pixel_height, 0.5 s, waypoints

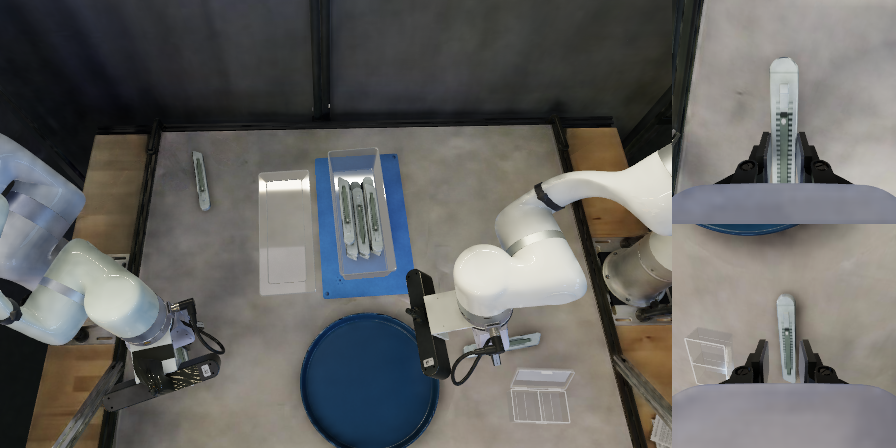R 257 889 204, 25 96 -8, -12 11 99, 27. L -297 931 201, 0 100 0, 94 0 34, 22. Camera 978, -1 90 43, 100 1 0

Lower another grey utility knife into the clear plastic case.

R490339088499498499499 L240335091495511500478
